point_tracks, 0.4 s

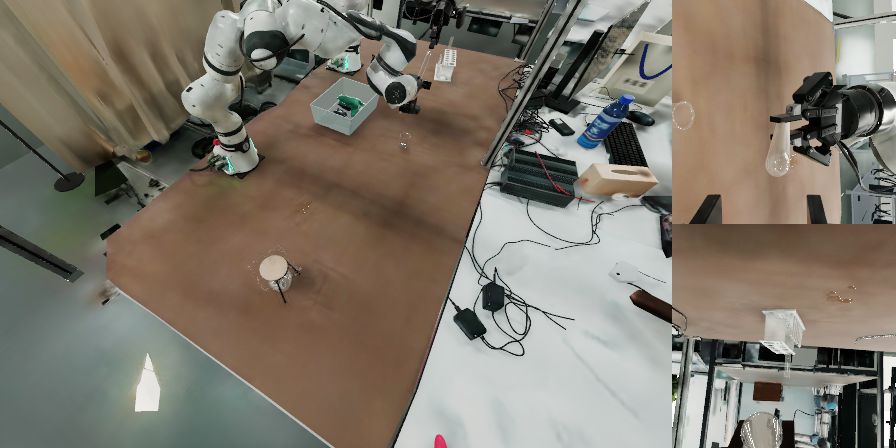R 343 -595 1117, 43 -48 76, -90 -30 32, 18. L 415 -789 1151, -35 92 -14, -25 -24 -94, 49. Camera 850, -1 -58 -81
0: (411.8, 84.0, 1.025)
1: (422.5, 82.4, 1.111)
2: (413.4, 81.1, 1.123)
10: (440.5, 18.4, 1.168)
11: (432.9, 33.9, 1.119)
12: (431.5, 48.0, 1.184)

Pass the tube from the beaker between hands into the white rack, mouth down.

0: (410.5, 84.4, 1.027)
1: (419.2, 82.6, 1.115)
2: (414.5, 82.0, 1.122)
10: (440.5, 18.4, 1.167)
11: (432.8, 33.8, 1.118)
12: (431.5, 48.1, 1.183)
